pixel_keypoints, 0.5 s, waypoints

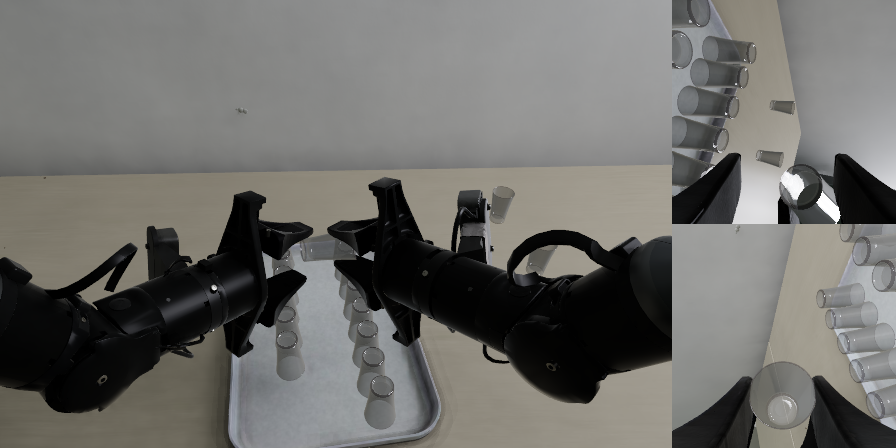R 11 23 464, -64 -22 74, 17 89 42, 32. L -44 33 474, 60 -25 76, 15 -90 -41, 51. Camera 462, -2 -78 -63

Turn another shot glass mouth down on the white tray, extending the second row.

R598610510504511507505574499 L375612506468501503470577489
